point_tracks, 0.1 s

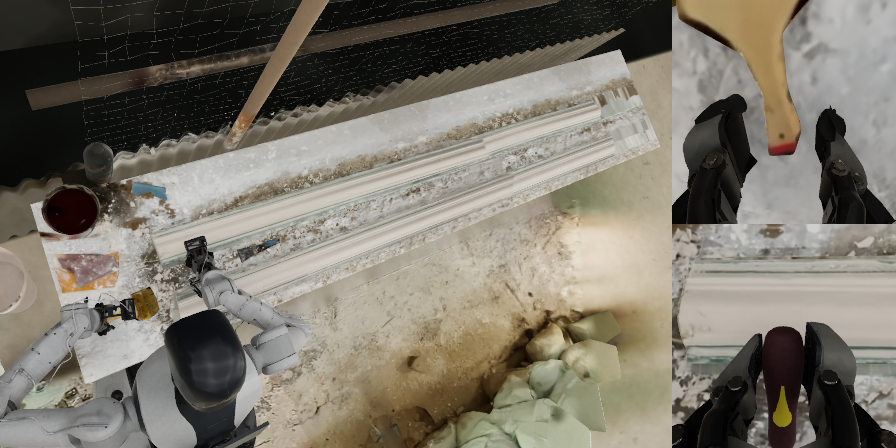R -501 86 1843, -52 -57 64, 85 -30 43, 29. L -760 318 1759, -2 14 99, 20 97 -13, 46. Camera 1956, 39 -19 -90
0: (206.0, 269.7, 1.766)
1: (186.9, 250.7, 1.832)
2: (200.3, 246.3, 1.853)
10: (93.9, 320.4, 1.640)
11: (110.9, 328.6, 1.755)
12: (108.1, 308.9, 1.763)

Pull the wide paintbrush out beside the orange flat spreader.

0: (206.1, 269.6, 1.766)
1: (190.9, 249.4, 1.839)
2: (196.4, 247.5, 1.847)
10: (93.9, 320.3, 1.640)
11: (111.1, 329.3, 1.754)
12: (108.1, 308.0, 1.764)
